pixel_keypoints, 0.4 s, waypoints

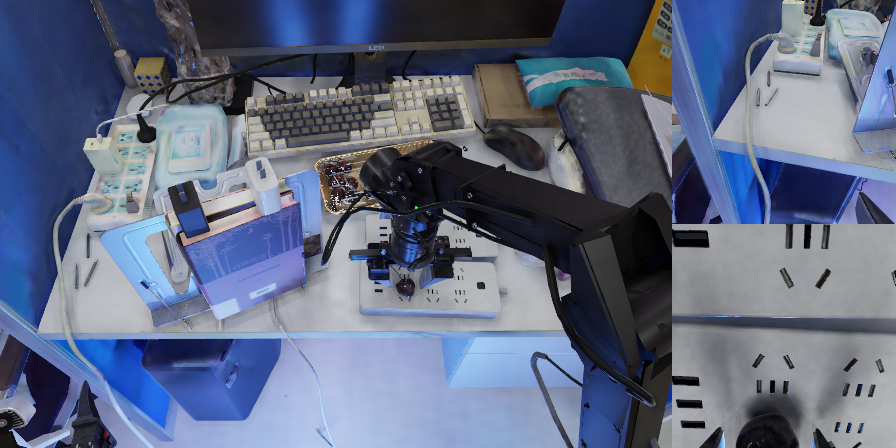R 105 88 750, 3 58 81, 100 -2 -2, 44. L -343 209 592, -20 -62 76, 98 -19 10, 88. Camera 718, -1 -57 -82

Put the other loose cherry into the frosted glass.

R577521503551587502586588503 L183891500
